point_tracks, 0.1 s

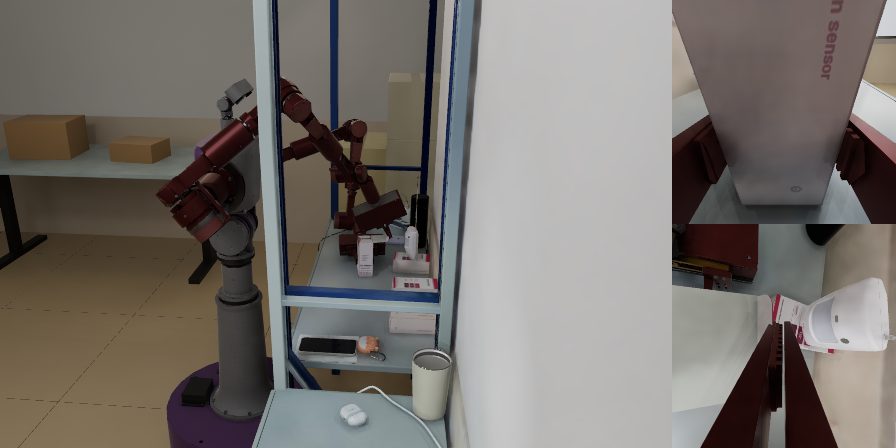R 177 34 1986, 34 63 70, 92 -38 -10, 0. L 98 123 2025, 4 42 -91, -100 1 -4, 47. Camera 854, 0 -94 -34
0: (378.7, 210.9, 1.902)
1: (386.2, 235.2, 1.987)
2: (391.7, 232.9, 1.985)
10: (361.7, 244.1, 2.134)
11: (354.7, 260.1, 2.024)
12: (374.4, 259.8, 2.027)

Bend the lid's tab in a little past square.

0: (377.2, 210.9, 1.902)
1: (384.7, 235.2, 1.987)
2: (390.2, 233.0, 1.985)
10: (361.6, 244.1, 2.134)
11: (355.2, 260.1, 2.024)
12: (373.9, 259.8, 2.027)
